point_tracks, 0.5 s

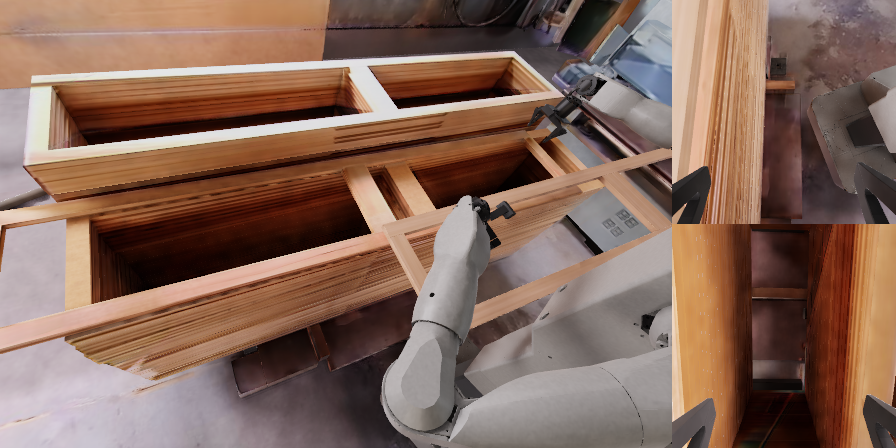R 807 -368 1293, -43 57 70, -39 -81 43, 90. L 412 33 952, 42 28 86, 38 81 -45, 89. Base. Camera 1775, 17 -55 -82
0: (566.1, 107.0, 1.209)
1: (547.5, 141.5, 1.269)
2: (529.4, 122.5, 1.317)
10: (474.0, 223.8, 0.848)
11: (487.1, 250.8, 0.927)
12: (465.8, 220.2, 0.976)
base: (0.000, 0.000, 0.000)

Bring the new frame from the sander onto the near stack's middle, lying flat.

0: (584.8, 109.3, 1.222)
1: (565.4, 143.4, 1.283)
2: (547.1, 124.3, 1.331)
10: (499.5, 225.9, 0.864)
11: (510.8, 252.6, 0.942)
12: (488.7, 222.1, 0.992)
